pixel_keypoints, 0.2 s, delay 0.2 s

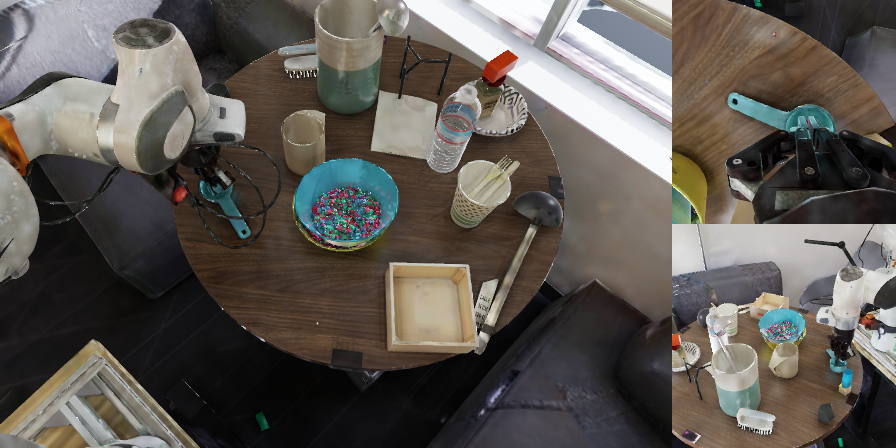R -225 -68 809, -1 45 89, -77 -58 28, 7. Camera 733, 1 -44 -90

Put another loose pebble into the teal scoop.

R363385504388451502375434506
